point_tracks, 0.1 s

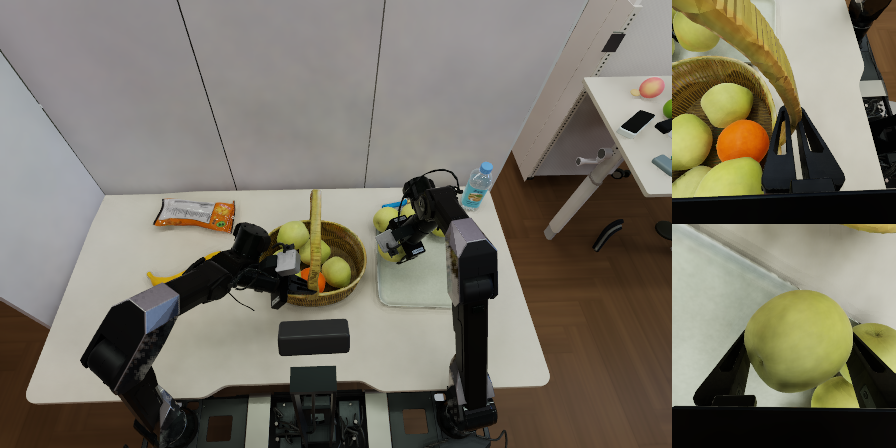R 151 64 1033, -38 46 80, -43 -85 29, 77. L -55 143 859, 86 29 43, 1 82 -57, 8. Camera 941, 1 -57 -82
0: (417.8, 227.3, 0.937)
1: (401.9, 264.2, 1.019)
2: (384.5, 232.4, 1.047)
10: (259.4, 276.7, 0.808)
11: (310.6, 295.1, 0.851)
12: (311.0, 283.3, 0.867)

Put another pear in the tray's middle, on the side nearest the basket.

0: (416.8, 232.4, 0.952)
1: (399.2, 264.8, 1.037)
2: (385.9, 240.0, 1.059)
10: (259.4, 276.7, 0.808)
11: (310.6, 293.4, 0.853)
12: (310.9, 285.1, 0.865)
